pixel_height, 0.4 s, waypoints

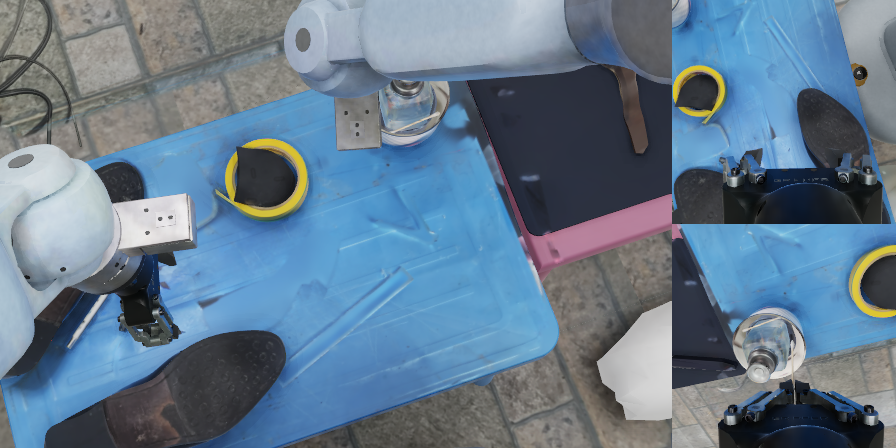R 38 1049 500, 10 92 37, -99 11 -1, 3. L -162 1019 234, 17 99 2, 12 0 -99, 70. Camera 1196, 0 96 29, 100 0 0

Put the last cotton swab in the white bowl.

R371069137504491496497 L175297177500500500500
